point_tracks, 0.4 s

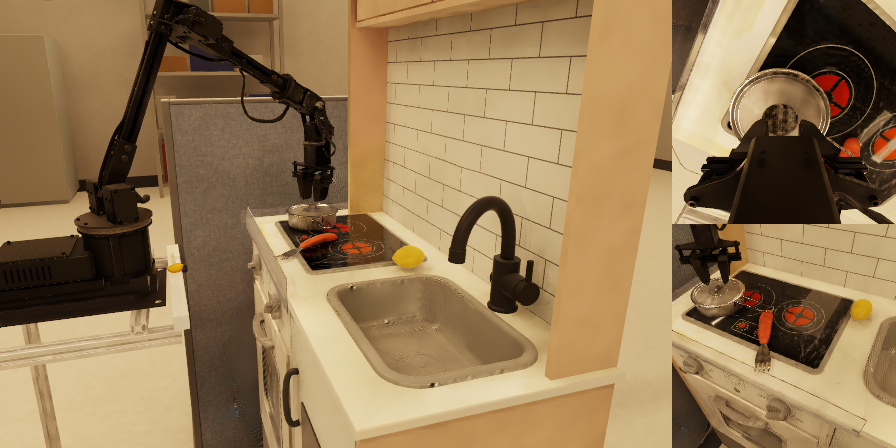R -42 -56 947, 0 96 29, 77 18 -61, 27. Camera 287, 0 -96 -29
0: (312.3, 128.8, 0.913)
1: (304.1, 192.2, 0.962)
2: (323.0, 195.8, 0.933)

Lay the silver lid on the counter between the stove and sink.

0: (312.3, 130.9, 0.915)
1: (304.0, 194.0, 0.964)
2: (322.1, 197.8, 0.935)
